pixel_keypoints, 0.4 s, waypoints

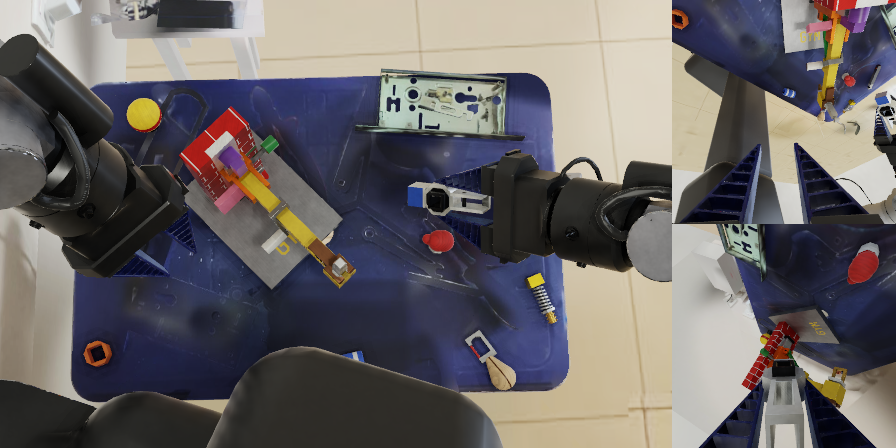R 128 -31 986, -69 -19 70, 5 95 31, 38. L -161 33 837, 30 36 88, 76 -66 1, 34. Camera 1166, 0 -18 -98

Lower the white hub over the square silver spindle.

R662556479575481468569505453 L277483500359525500322574500
